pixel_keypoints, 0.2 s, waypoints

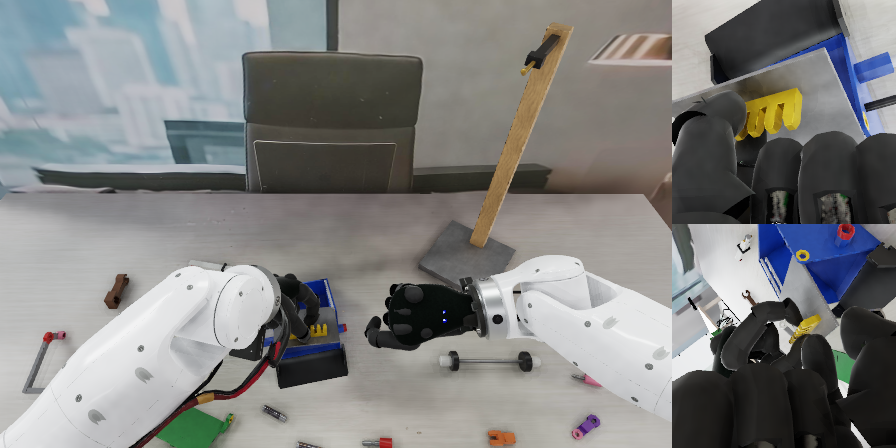R 74 158 623, -37 48 80, 92 30 25, 14, tips -13 -137 189, -5 -154 187, -19 -117 104, -8 -115 99, 5 -116 88. L -39 171 659, 57 73 37, -20 -32 93, 4, tips -7 149 193, -7 157 185, -13 122 113, 1 121 103, 13 122 90. Camera 695, 0 -69 -73

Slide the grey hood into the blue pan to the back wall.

R591616500537650499559659501t501500500i500500500r500500500 L427580510473649508475659515t500500500i500501500
